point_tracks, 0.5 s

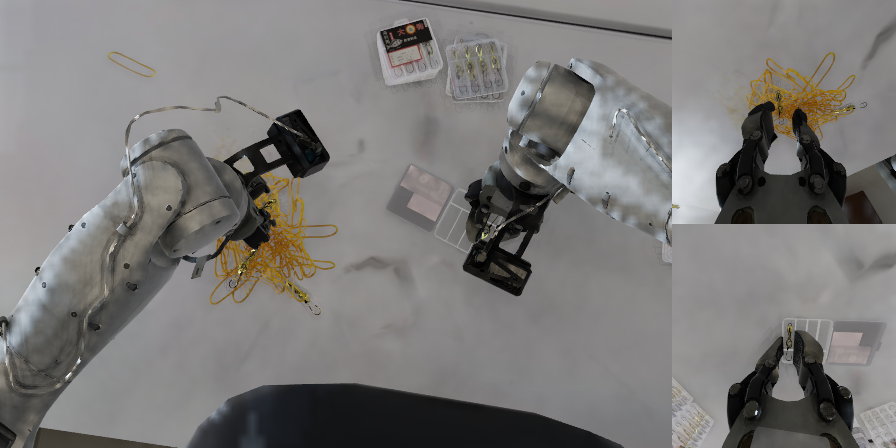R 186 11 1027, -17 50 85, -90 -43 8, 13. L -95 -14 1004, 21 5 98, 54 83 -16, 23. Camera 1028, 0 -18 -98
0: (522.4, 179.6, 0.925)
1: (499.7, 238.8, 1.025)
2: (475.2, 227.1, 1.028)
10: (223.0, 204.4, 0.887)
11: (266.1, 226.9, 1.001)
12: (247.4, 197.5, 1.008)

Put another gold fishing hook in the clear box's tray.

0: (522.4, 179.7, 0.925)
1: (499.6, 238.8, 1.025)
2: (475.1, 227.2, 1.028)
10: (224.0, 202.0, 0.900)
11: (266.3, 221.5, 1.015)
12: (245.7, 194.3, 1.021)
